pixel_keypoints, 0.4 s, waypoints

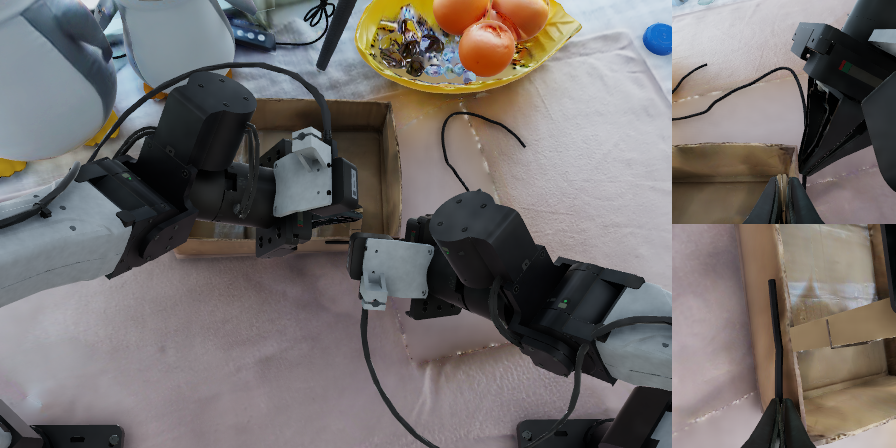R 60 26 681, -54 -21 82, 10 -98 -18, 3. L 12 -13 626, 85 12 51, 4 96 -29, 6. Camera 709, 5 -36 -93

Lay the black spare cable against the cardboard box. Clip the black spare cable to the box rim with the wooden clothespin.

R631581500553547499555523500 L395459482508498483507469480
